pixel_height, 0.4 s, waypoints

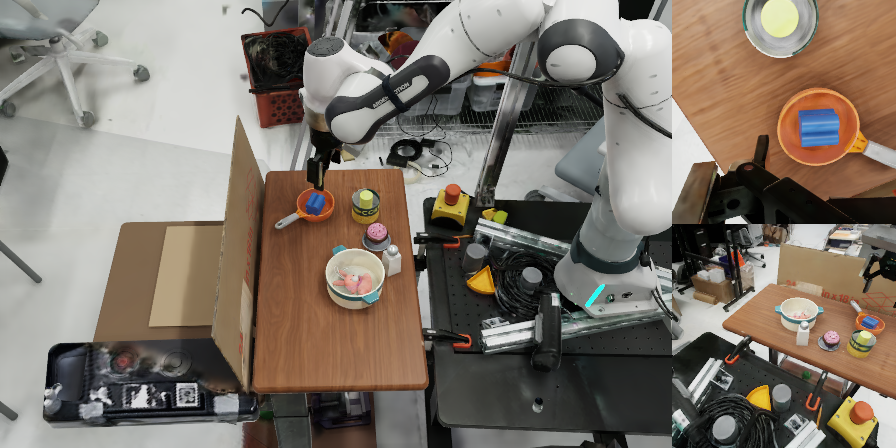R -20 1057 1024, 0 100 0, -41 0 -91, 88. Camera 1188, 0 77 64, 100 0 0

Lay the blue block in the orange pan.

R327177129500500500501
